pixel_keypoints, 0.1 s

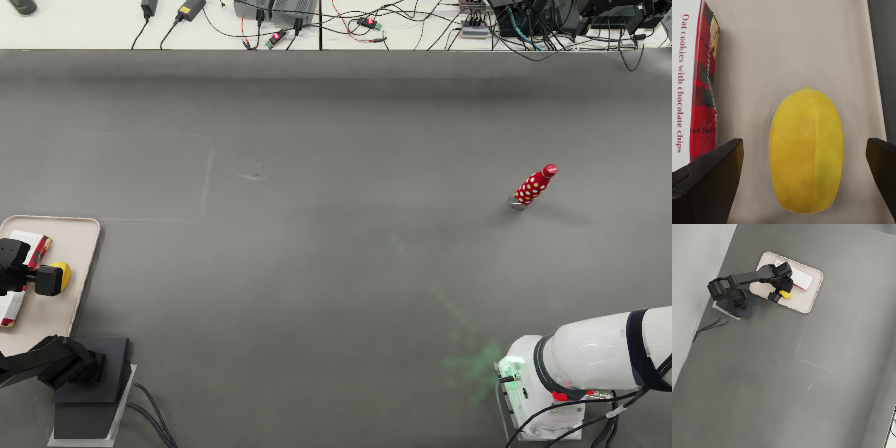R -699 114 976, 3 -3 100, 99 14 -2, 61. Camera 1032, 1 -40 -92

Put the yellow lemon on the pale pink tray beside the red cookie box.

R160582483186565486222573485
